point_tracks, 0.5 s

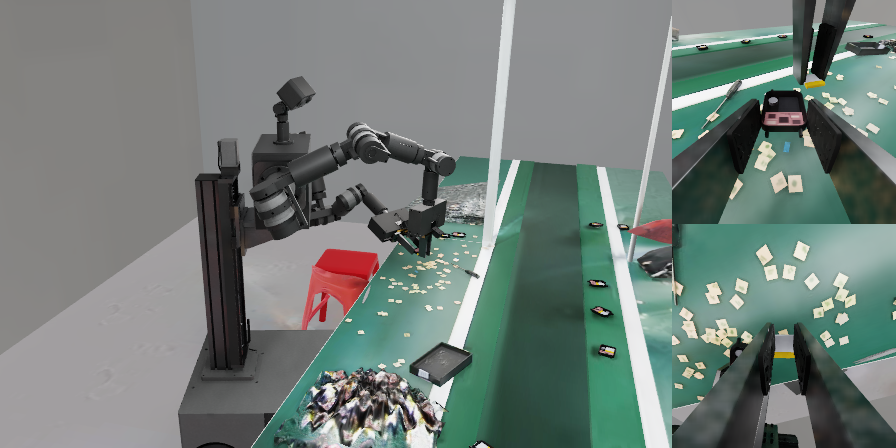R 278 88 1884, -3 94 34, -61 25 -75, 14. L 261 77 1950, 57 64 -52, -78 22 -59, 37. Base. Head -21 47. Camera 824, 0 -94 -34
0: (427.5, 216.0, 1.843)
1: (427.1, 250.4, 1.897)
2: (421.7, 253.6, 1.871)
10: (393.3, 224.2, 2.012)
11: (410.0, 249.8, 1.933)
12: (422.3, 245.6, 1.967)
base: (0.000, 0.000, 0.000)
head: (-0.360, 0.818)

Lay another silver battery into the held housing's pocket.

0: (425.6, 211.3, 1.871)
1: (425.5, 246.1, 1.919)
2: (421.2, 247.5, 1.907)
10: (393.3, 224.1, 2.012)
11: (411.2, 249.3, 1.936)
12: (421.1, 245.9, 1.963)
head: (-0.358, 0.817)
